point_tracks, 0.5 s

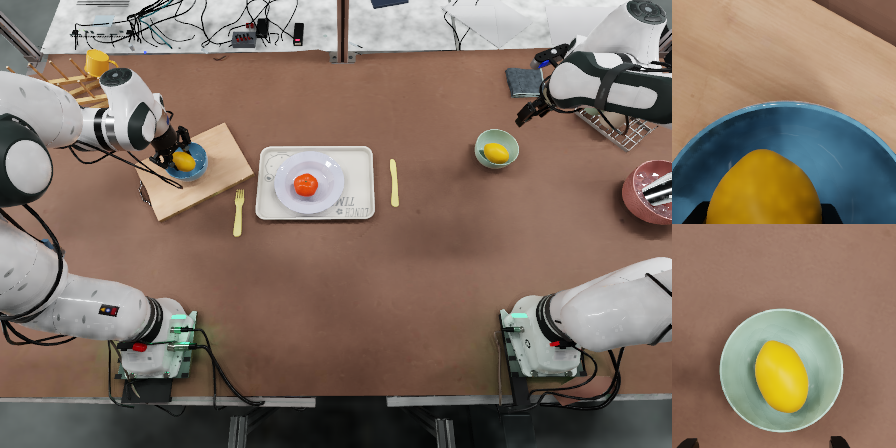R 526 -288 958, -5 24 97, 90 -40 14, 68. L -485 -199 1107, 0 36 93, 53 -79 30, 55. Camera 1040, -1 -36 -93
0: (559.4, 91.5, 0.841)
1: (516.5, 123.9, 0.951)
2: (543.3, 112.2, 0.964)
10: (163.7, 138.2, 0.994)
11: (189.0, 151.7, 1.118)
12: (173.1, 169.4, 1.095)

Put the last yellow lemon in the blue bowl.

0: (559.4, 91.5, 0.841)
1: (516.6, 123.9, 0.951)
2: (543.3, 112.2, 0.964)
10: (169.6, 137.6, 1.007)
11: (196.2, 149.1, 1.132)
12: (177.6, 170.3, 1.106)
